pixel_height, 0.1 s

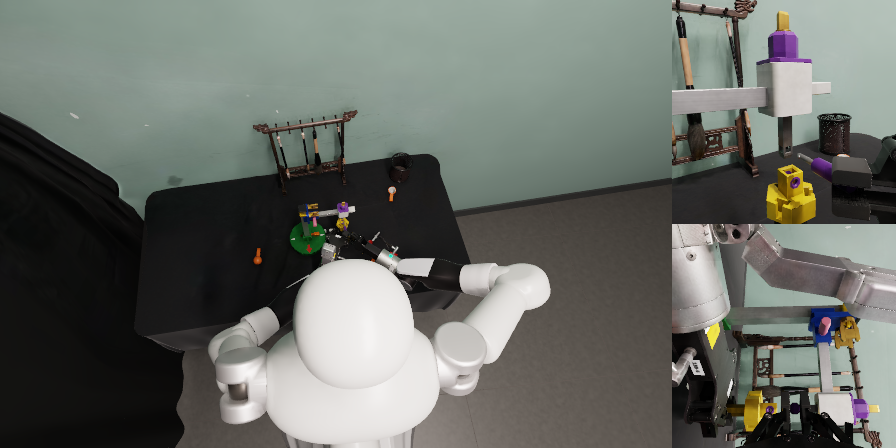R 13 1121 495, -82 -2 57, 4 -100 1, 9. L -1 1202 558, 34 4 94, 94 3 -34, 15. Camera 1267, -2 90 43, 100 2 0

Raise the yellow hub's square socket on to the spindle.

R346235147500500500491 L341227070501499500485
